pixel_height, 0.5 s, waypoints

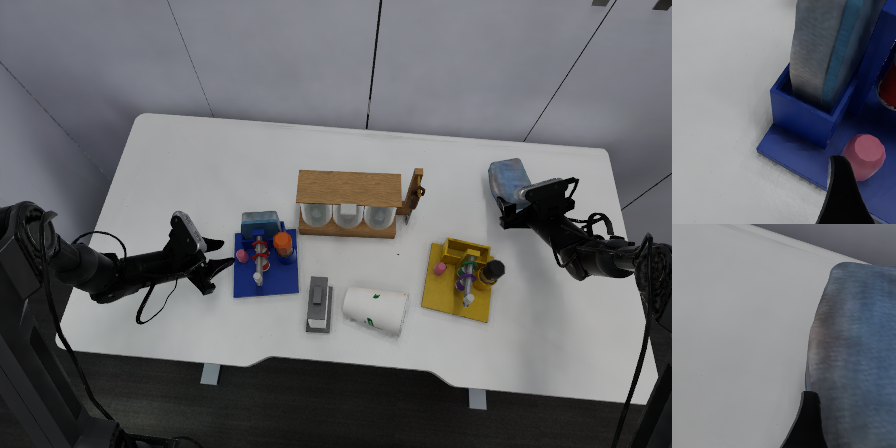R 384 772 425, -16 55 82, 96 -11 26, 65. L -224 775 297, 63 64 44, 58 -1 -82, 35. Camera 858, 0 91 42, 100 0 0

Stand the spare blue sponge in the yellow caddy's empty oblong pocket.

R502198112492451436495 L223253084500501500501
